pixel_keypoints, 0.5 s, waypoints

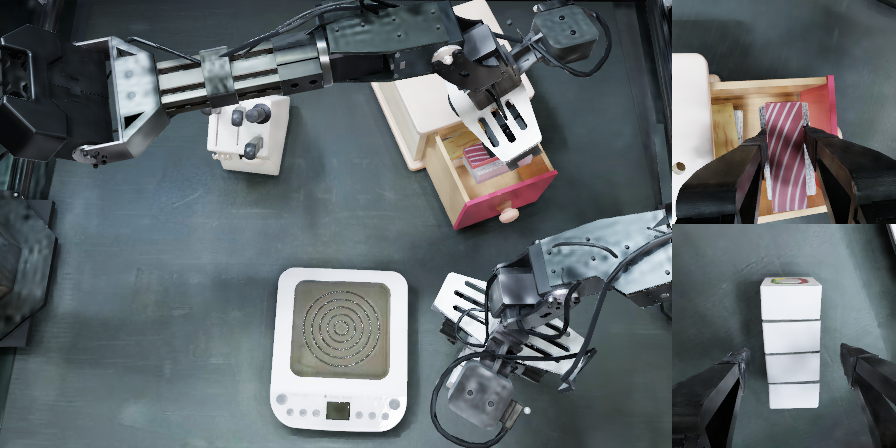R 166 143 730, -9 49 87, -87 -46 17, 58. L 193 -96 723, 51 28 82, 34 81 -48, 24. Camera 777, -1 -34 -94

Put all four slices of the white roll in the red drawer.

R680634508679719506613666507 L632353570667424572658404555
